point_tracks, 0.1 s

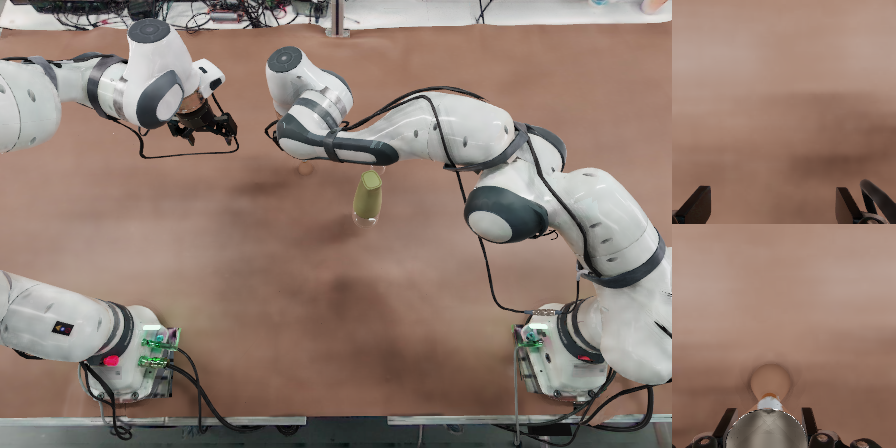R -86 -192 1081, 3 35 94, 100 -1 -3, 45. L -310 -203 996, 1 34 94, 100 -1 0, 85. Camera 1043, 0 -34 -94
0: (299.1, 128.0, 0.969)
1: (292.2, 153.7, 1.082)
2: (316.2, 153.4, 1.080)
10: (195.9, 114.0, 0.883)
11: (233.0, 142.7, 0.996)
12: (191.0, 143.1, 0.996)

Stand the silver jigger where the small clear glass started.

0: (298.3, 127.3, 0.972)
1: (298.2, 152.7, 1.085)
2: (307.3, 152.5, 1.085)
10: (195.9, 113.9, 0.883)
11: (233.0, 142.8, 0.996)
12: (191.1, 143.1, 0.996)
